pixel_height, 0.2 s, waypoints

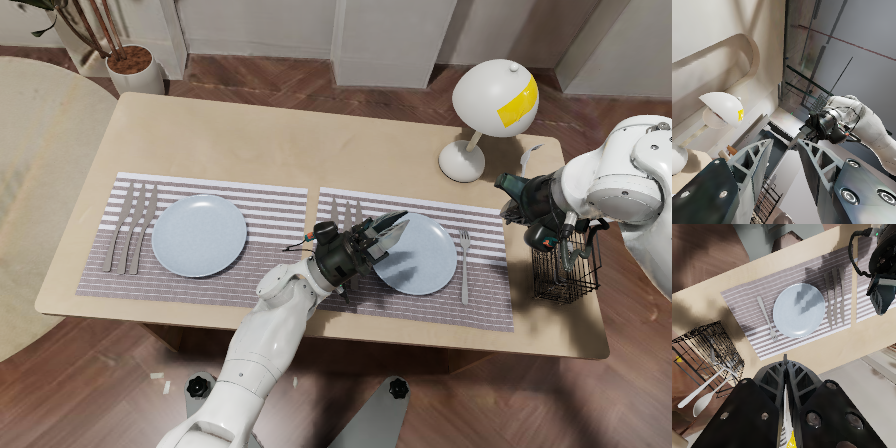R 340 581 343, -7 95 30, -90 -19 40, 4. L 169 620 345, 76 -54 36, -2 -58 -82, 29. Camera 849, 8 88 48, 100 -9 0

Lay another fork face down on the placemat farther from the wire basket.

R496220259508487489496 L404221231500500500499
